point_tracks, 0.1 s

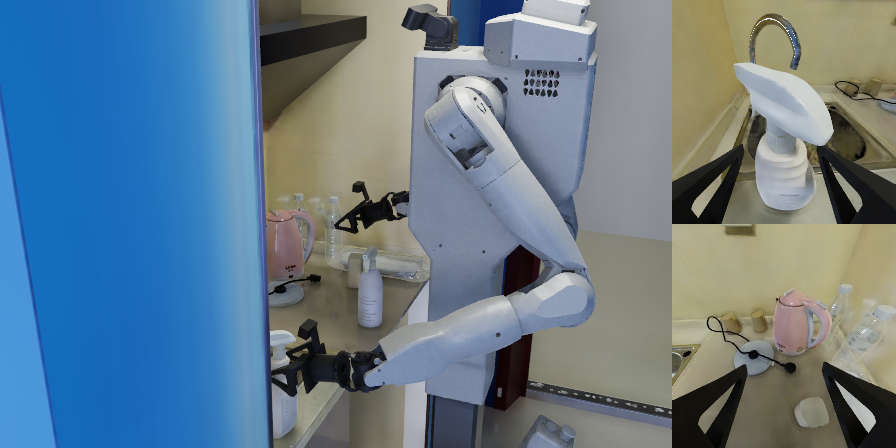R 25 -9 2206, -85 23 48, 41 -30 86, 89. L -121 308 1552, -88 4 47, 43 -31 85, 87. Camera 984, 0 -94 -34
0: (378.0, 211.6, 2.149)
1: (336.9, 226.3, 2.159)
2: (350.9, 215.8, 2.253)
10: (329.1, 368.5, 1.496)
11: (292.5, 354.1, 1.597)
12: (268.0, 377.7, 1.507)

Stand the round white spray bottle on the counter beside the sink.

0: (378.0, 211.6, 2.149)
1: (337.0, 226.3, 2.159)
2: (351.0, 215.8, 2.254)
10: (329.9, 368.6, 1.494)
11: (293.7, 354.3, 1.597)
12: (268.8, 378.4, 1.505)
